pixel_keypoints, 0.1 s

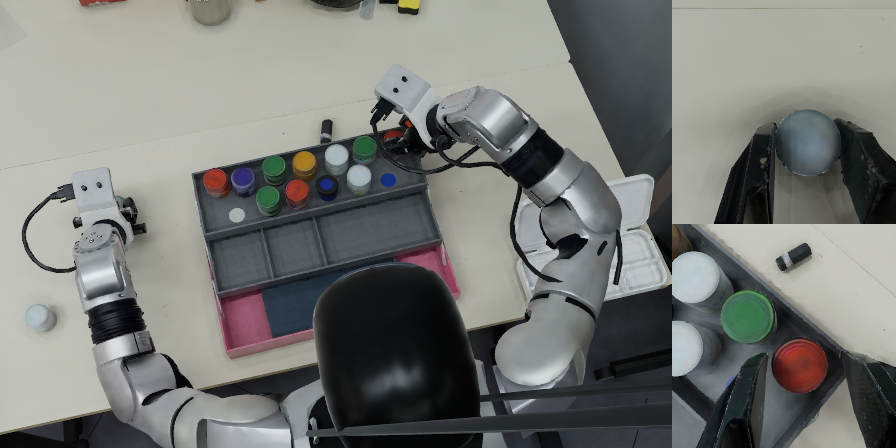R 84 -124 951, -47 2 88, 55 -78 31, 41. L -326 -27 1010, -16 -43 89, 98 -20 8, 33. Camera 950, 0 -38 -92

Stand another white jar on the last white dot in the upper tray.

R624329473552377472583318478 L268524490294464491266473492
